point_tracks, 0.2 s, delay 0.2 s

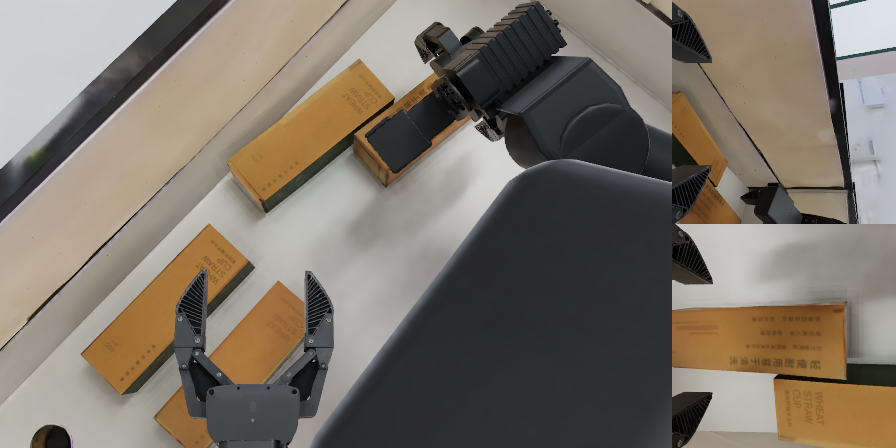R 139 -162 808, 4 -8 100, -62 -78 -4, 94. L -72 41 631, -2 -93 37, 100 2 10, 90. Camera 856, 0 -19 -98
0: (469.6, 71.9, 0.689)
1: (484.0, 123.8, 0.811)
2: (424.2, 47.5, 0.806)
10: (253.8, 403.1, 0.587)
11: (316.8, 269.4, 0.637)
12: (195.9, 268.2, 0.626)

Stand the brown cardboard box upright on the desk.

0: (458.5, 72.2, 0.719)
1: (480.5, 127.3, 0.836)
2: (420.9, 55.1, 0.841)
10: (253.4, 403.0, 0.587)
11: (316.6, 269.4, 0.637)
12: (195.8, 268.0, 0.626)
